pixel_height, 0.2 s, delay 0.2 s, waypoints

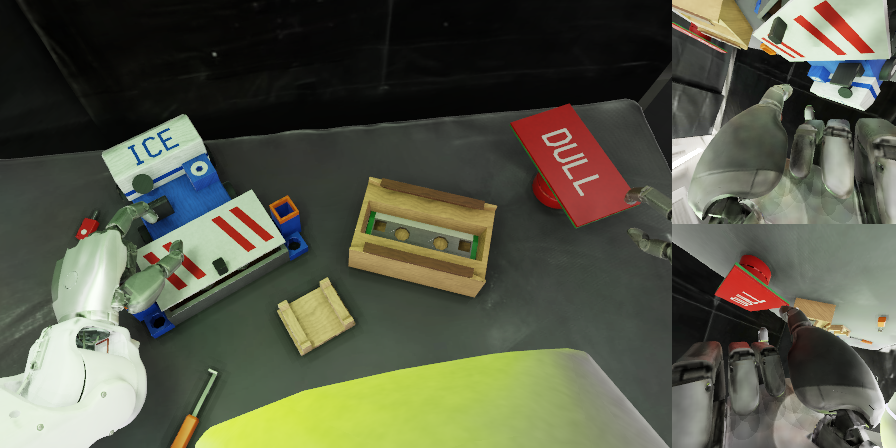R 409 648 331, -32 74 60, 25 67 -69, 36, tips -49 -71 200, -46 -116 199, -25 -78 96, -5 -80 91, 14 -87 81. L -227 632 296, 37 64 67, -69 -29 66, 37, tips -49 72 197, -47 117 197, -26 76 99, -5 79 94, 13 84 83. Camera 784, 0 90 44, 100 0 0

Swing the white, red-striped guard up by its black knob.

R636216137500500500502t500499500i500501500 L214247131505521515502t500501500i500499500r500500500
